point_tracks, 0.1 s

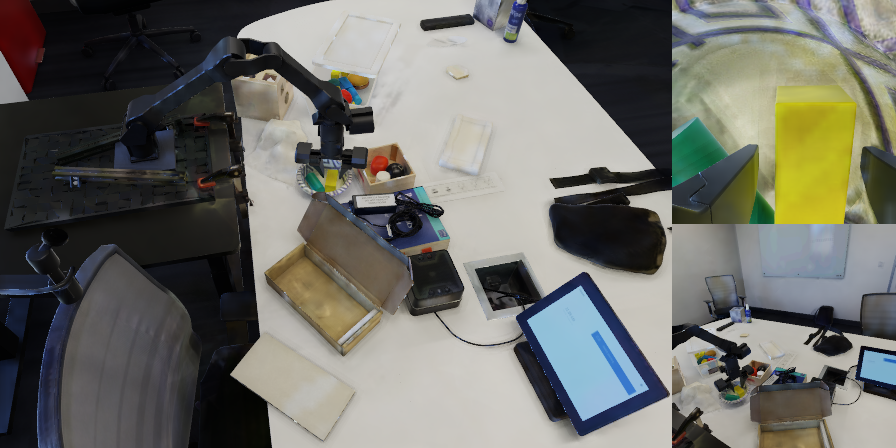R -12 -134 1384, 0 62 78, 99 9 -7, 41. Camera 1045, 1 -62 -79
0: (331.6, 141.5, 1.290)
1: (320.5, 173.7, 1.386)
2: (342.9, 175.7, 1.382)

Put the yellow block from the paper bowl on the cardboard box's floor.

0: (331.6, 146.0, 1.302)
1: (320.2, 177.6, 1.398)
2: (343.1, 179.7, 1.394)
